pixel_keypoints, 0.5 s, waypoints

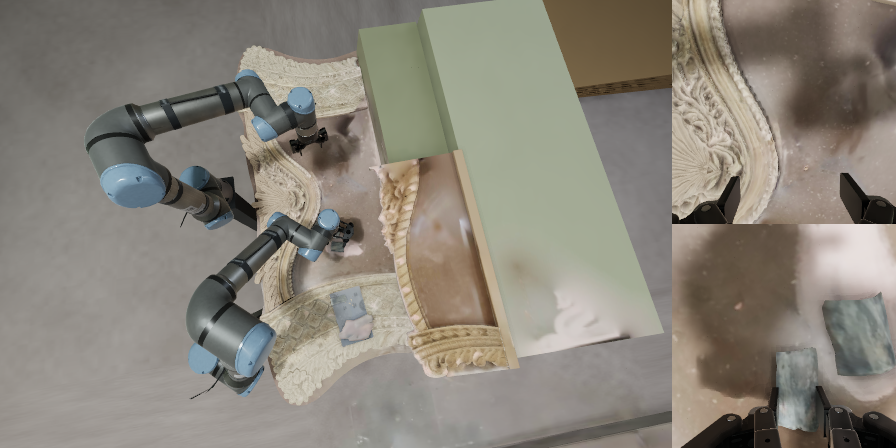R -25 39 1206, 0 18 98, -32 93 -17, 34. L -102 -301 1049, 0 18 98, 92 -38 7, 83. Camera 1191, 1 -19 -98

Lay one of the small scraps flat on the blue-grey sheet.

R495523444497524448496532452 L472366500488382500462397499
